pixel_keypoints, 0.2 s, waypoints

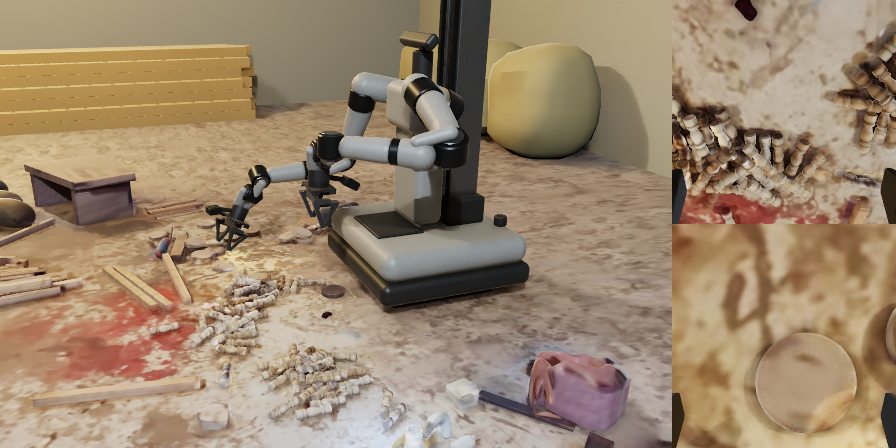R -370 62 2138, -42 90 6, -54 -30 79, 89. L -47 -16 1696, -2 95 31, 34 30 -89, 90. Camera 890, 0 -94 -34

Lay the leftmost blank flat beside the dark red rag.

R400488505388545505381526513 L483425500489500502476483498
